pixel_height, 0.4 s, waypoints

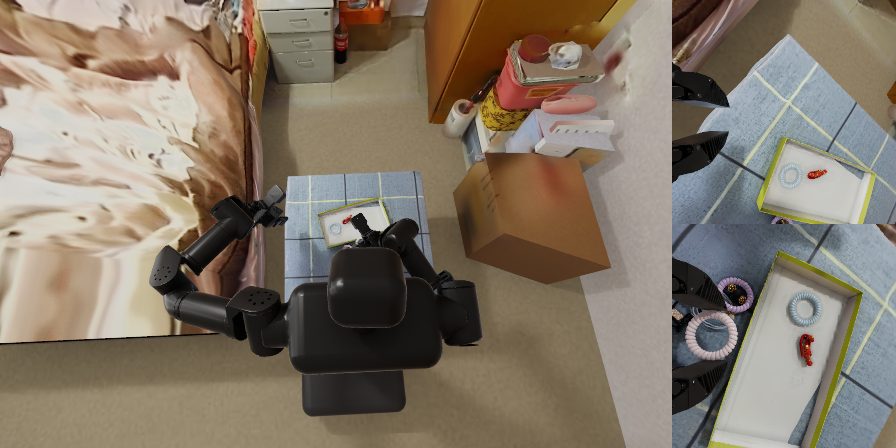R 99 1367 377, -20 94 28, 81 0 58, 54. L -222 1286 465, 34 90 28, 63 1 -78, 27. Camera 1440, -1 95 32, 100 1 0

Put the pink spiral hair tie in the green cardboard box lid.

R356227067500513500488 L282216154500500500501
